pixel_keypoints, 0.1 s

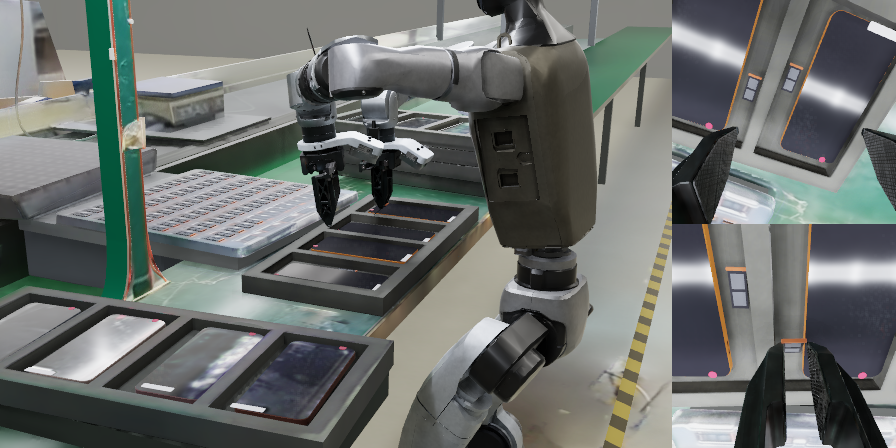R 82 -40 1462, 4 96 27, -41 26 -87, 13. L -4 -19 1232, 14 95 28, -8 29 -95, 80. Camera 451, 0 -96 -29

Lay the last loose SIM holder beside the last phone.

R545377504549474503543480506 L485362500495495500500467500
